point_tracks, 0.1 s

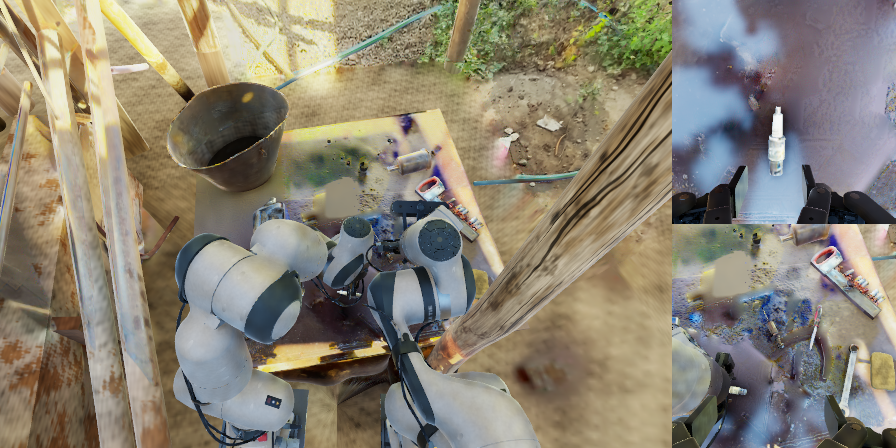R 178 59 1011, 3 9 100, 100 3 -4, 89. L 56 194 1288, 1 53 85, 17 -83 52, 49. Camera 1273, -1 -54 -84
0: (416.2, 246.4, 0.891)
1: (386.1, 247.3, 1.013)
2: (430.6, 248.8, 1.009)
10: (355.0, 268.9, 1.186)
11: (355.5, 275.8, 1.306)
12: (352.2, 295.9, 1.270)

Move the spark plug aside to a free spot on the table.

10: (354.9, 270.1, 1.196)
11: (355.5, 277.1, 1.315)
12: (352.0, 297.0, 1.279)
